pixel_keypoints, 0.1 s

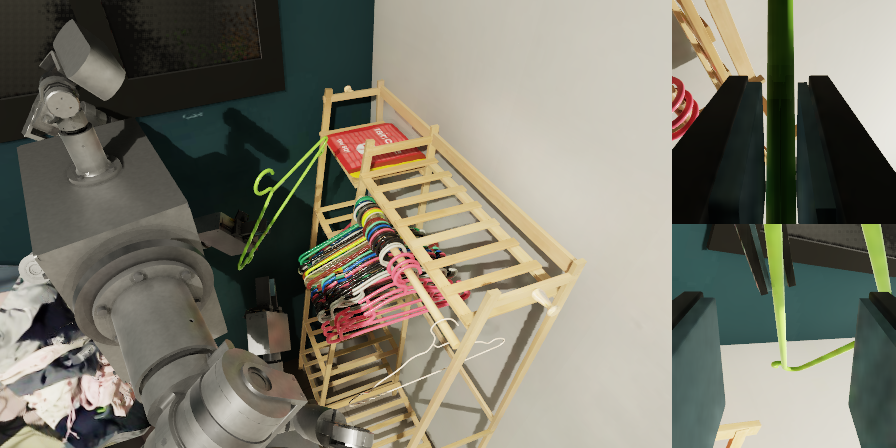R -158 135 911, -13 -95 27, -17 -25 -95, 30. L -171 6 957, 91 -20 -36, -41 -38 -83, 7. Camera 955, 0 -74 -67

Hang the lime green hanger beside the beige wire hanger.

R435670500433590497426587504 L387518500426502503430506497
